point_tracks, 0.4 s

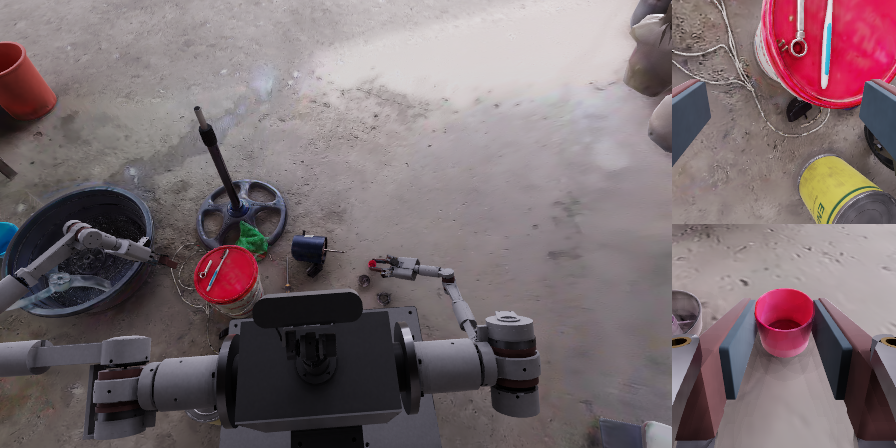R 162 172 1607, -80 -4 60, 39 -79 47, 32. L -546 131 1226, 34 37 87, 92 6 -38, 77. Camera 1502, -2 -51 -86
0: (400.0, 267.8, 1.535)
1: (372.2, 270.0, 1.594)
2: (376.5, 259.6, 1.619)
10: (136.5, 253.4, 1.122)
11: (177.5, 266.3, 1.208)
12: (154.9, 263.2, 1.245)

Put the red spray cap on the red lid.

0: (403.3, 257.5, 1.462)
1: (374.8, 258.6, 1.526)
2: (377.9, 251.2, 1.543)
10: (136.6, 253.3, 1.122)
11: (177.6, 266.3, 1.207)
12: (154.8, 263.2, 1.245)
